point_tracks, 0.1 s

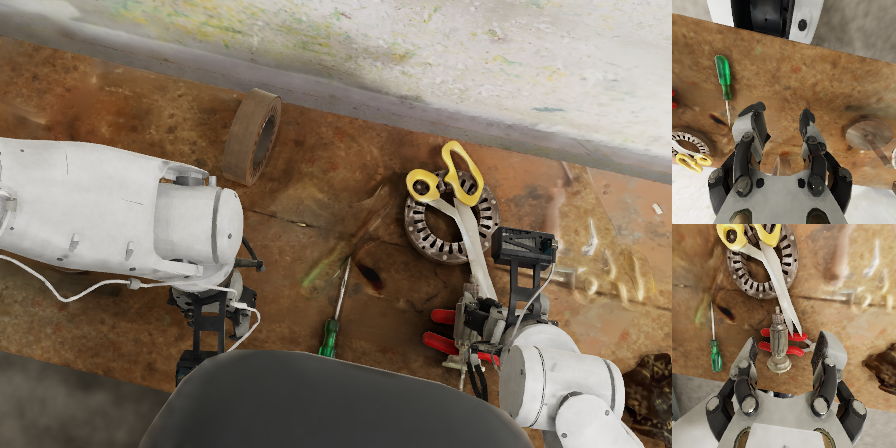R 210 103 907, -2 -25 97, 99 13 6, 79. L -149 120 885, -1 50 87, -100 -3 0, 43. Camera 1022, 0 -22 -97
0: (523.3, 341.1, 0.790)
1: (460.1, 298.4, 0.904)
2: (534.2, 308.1, 0.909)
10: (204.3, 278.1, 0.781)
11: (193.8, 318.0, 0.885)
12: (243.2, 319.6, 0.885)

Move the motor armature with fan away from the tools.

0: (510.4, 356.6, 0.791)
1: (451.4, 322.0, 0.908)
2: (518.3, 329.9, 0.912)
10: (145.7, 271.7, 0.750)
11: (144.6, 307.1, 0.859)
12: (196.3, 304.6, 0.860)
